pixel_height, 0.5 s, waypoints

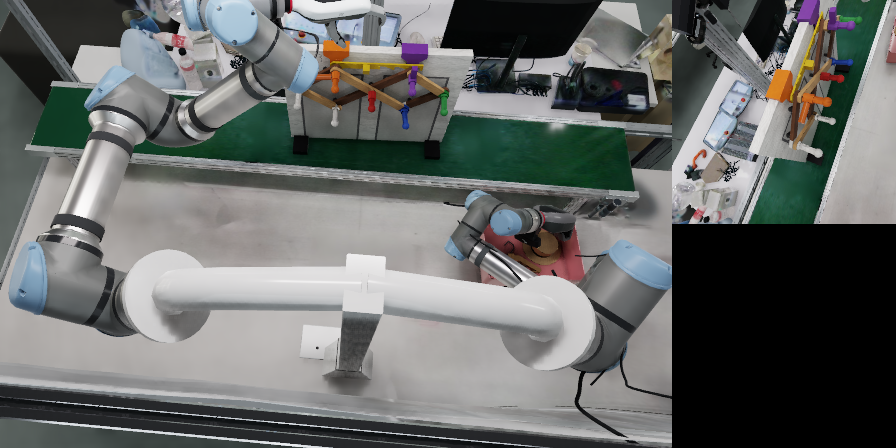R 732 1545 624, 0 100 0, 91 0 42, 89, tips -30 78 209, -26 183 208, -24 122 123, -46 121 109, -64 115 91. L 56 798 809, 41 91 -7, 86 -36 37, 80, tips 37 83 204, 31 178 204, 26 121 119, 47 120 105, 66 113 87. Camera 1623, 0 92 40, 100 0 0

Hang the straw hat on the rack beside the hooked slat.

R547244043500500500507t500500500i500500500m500500500l500500500 L360031825500500500507t500500500i500500500
